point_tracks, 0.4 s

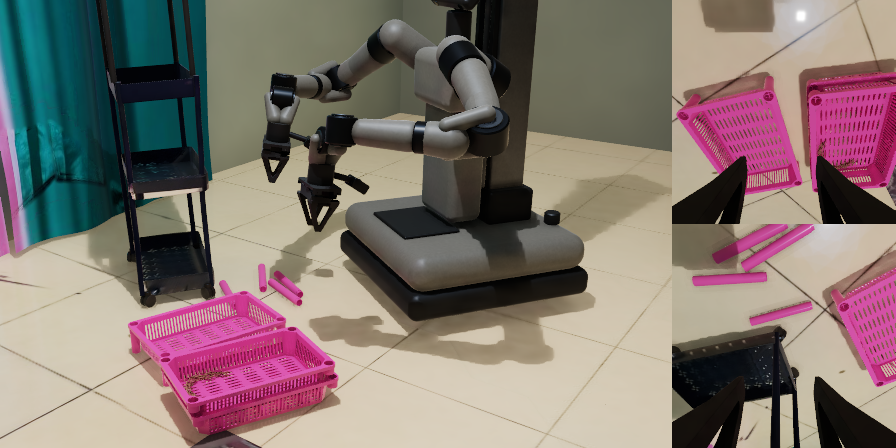R -156 -119 1943, -15 94 30, 6 31 -95, 43. L -46 -2 1708, -13 96 26, 37 29 -88, 43. Camera 881, 0 -94 -34
0: (278.7, 128.1, 1.907)
1: (272.8, 172.5, 1.973)
2: (272.4, 179.1, 1.913)
10: (321.5, 169.2, 1.677)
11: (320.0, 227.5, 1.680)
12: (309.9, 219.2, 1.736)

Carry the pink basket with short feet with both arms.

0: (268.4, 148.2, 1.886)
1: (271.6, 193.4, 1.952)
2: (264.2, 200.0, 1.892)
10: (307.2, 192.2, 1.680)
11: (302.1, 250.2, 1.680)
12: (290.1, 240.8, 1.734)
